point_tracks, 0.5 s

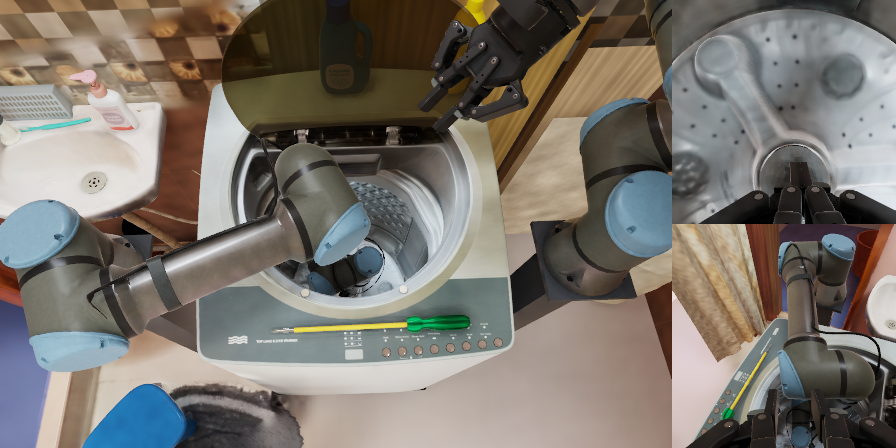R 126 -139 563, -62 58 53, -45 -81 37, 31. L 35 190 1423, -17 30 94, 47 -81 34, 2. Camera 824, -2 -40 -92
0: (515.5, 36.2, 0.500)
1: (447.4, 128.0, 0.554)
2: (425.5, 98.5, 0.573)
10: (355.0, 276.7, 1.310)
11: (348.6, 280.9, 1.426)
12: (345.5, 286.7, 1.419)

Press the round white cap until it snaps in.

0: (515.6, 36.1, 0.500)
1: (447.6, 128.0, 0.554)
2: (425.5, 98.2, 0.573)
10: (354.4, 277.5, 1.314)
11: (348.0, 281.7, 1.430)
12: (344.9, 287.5, 1.423)
